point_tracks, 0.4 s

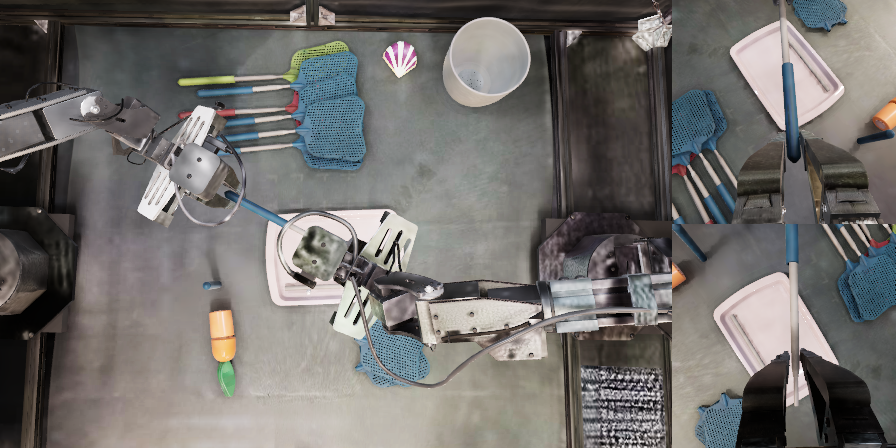R 12 41 692, -37 -20 91, 46 -89 -1, 7. L -135 -35 698, 56 42 71, -48 87 -13, 11. Camera 854, 4 -10 -99
0: (385.5, 281.8, 0.582)
1: (340.4, 263.6, 0.692)
2: (349.7, 245.8, 0.691)
10: (165.6, 151.8, 0.612)
11: (230.8, 207.6, 0.696)
12: (242.2, 188.2, 0.700)

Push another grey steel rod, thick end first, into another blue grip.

0: (353.3, 298.3, 0.588)
1: (325.0, 254.9, 0.695)
2: (331.5, 242.4, 0.689)
10: (166.7, 150.6, 0.614)
11: (233.6, 202.3, 0.699)
12: (241.0, 189.6, 0.702)
